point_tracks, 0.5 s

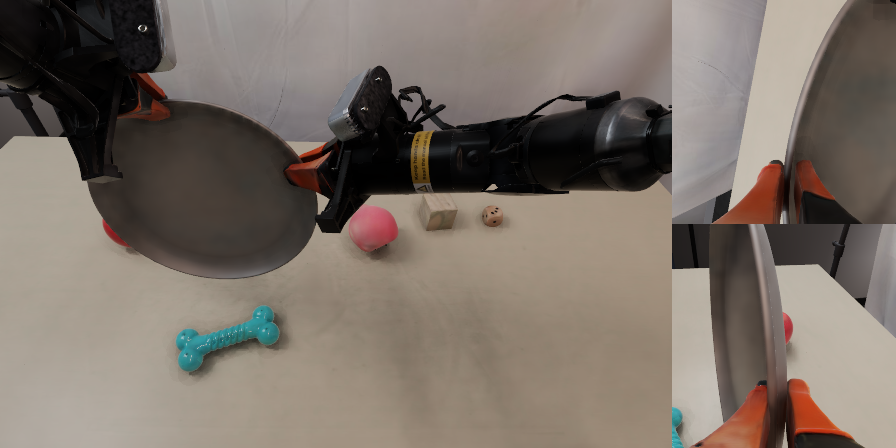R -41 -60 428, -88 -2 47, 34 -73 60, 9. L -174 -114 367, 21 2 98, 16 99 -5, 4. Camera 499, 2 -70 -71
0: (403.4, 163.8, 0.371)
1: (293.3, 178.2, 0.419)
2: (303.6, 161.5, 0.436)
10: (26.6, 43.9, 0.249)
11: (153.9, 115.5, 0.366)
12: (150.6, 91.4, 0.367)

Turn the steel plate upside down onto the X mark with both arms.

0: (401.9, 176.9, 0.377)
1: (296.0, 172.7, 0.429)
2: (303.1, 158.5, 0.436)
10: (5.9, 109.0, 0.234)
11: (147.0, 116.2, 0.347)
12: (140.1, 93.0, 0.342)
